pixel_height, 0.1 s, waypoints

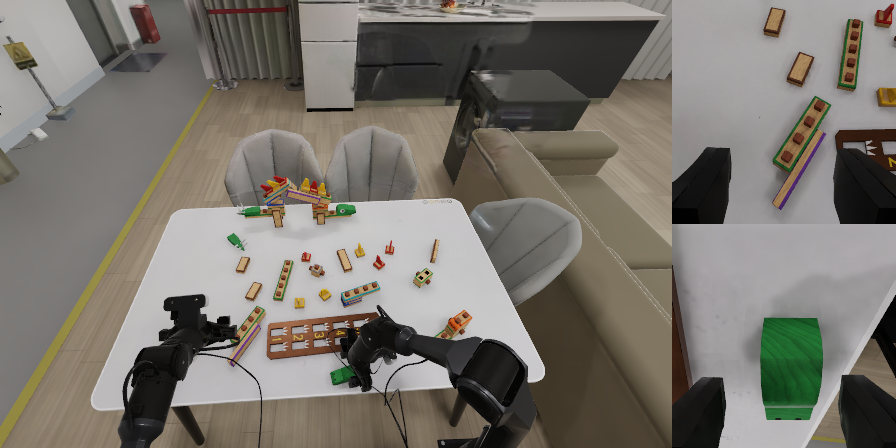R 38 868 283, -26 96 -4, 25 2 -97, 59. L -292 674 322, -6 73 68, 100 1 7, 54. Camera 907, 0 72 69, 100 0 0

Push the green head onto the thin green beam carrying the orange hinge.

R349372031499499500501 L211323234500500502500
